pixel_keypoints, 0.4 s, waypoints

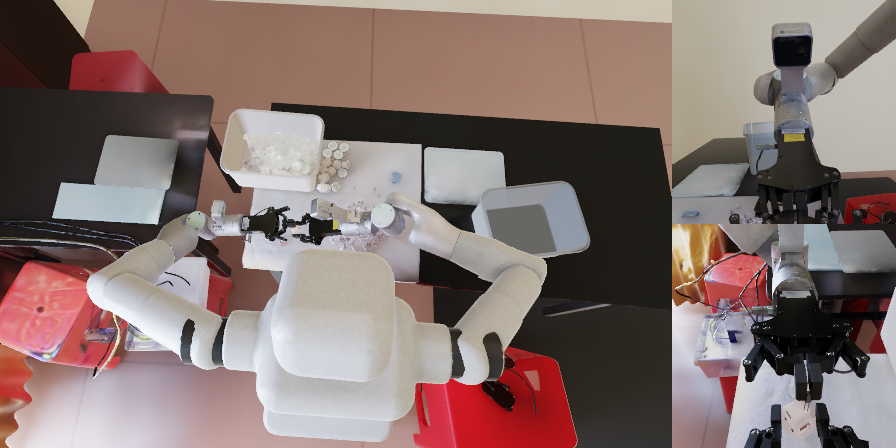R -98 15 1130, -89 9 45, 5 -95 30, 28. L -118 -1 1101, 97 -3 -24, -5 95 -30, 2. Camera 1219, 2 -30 -95

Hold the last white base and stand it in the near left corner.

R503502500463517502464500498 L413502504455503505456495503
